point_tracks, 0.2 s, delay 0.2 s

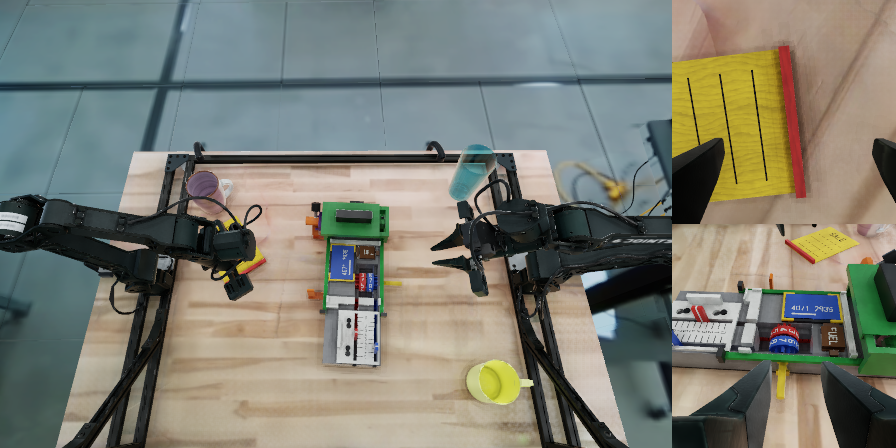R 210 65 785, -84 24 48, -1 -91 42, 26. L -235 103 915, 19 28 94, 48 81 -34, 80. Camera 937, -1 -42 -91
0: (499.0, 243.1, 0.727)
1: (439.3, 266.3, 0.775)
2: (436.4, 245.2, 0.795)
10: (213.4, 256.7, 0.802)
11: (246.4, 284.6, 0.898)
12: (230.0, 249.5, 0.931)

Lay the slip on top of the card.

0: (498.9, 243.1, 0.727)
1: (439.1, 266.2, 0.775)
2: (436.3, 245.4, 0.795)
10: (207.9, 258.9, 0.811)
11: (243.8, 284.7, 0.907)
12: (223.7, 251.9, 0.941)
